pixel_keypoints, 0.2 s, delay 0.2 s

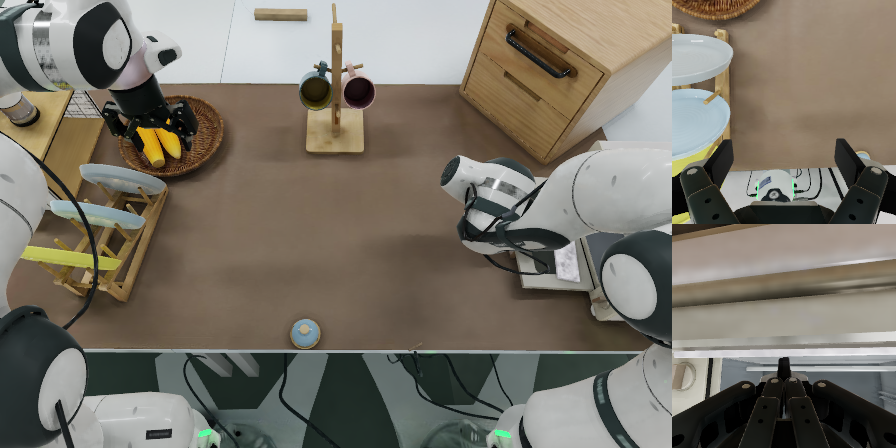R 525 29 1011, 84 41 36, 21 -85 48, 0. L -320 -141 813, 3 55 83, 100 0 -3, 88. Camera 949, 1 -48 -88

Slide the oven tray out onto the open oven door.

R699477469730519478729503482
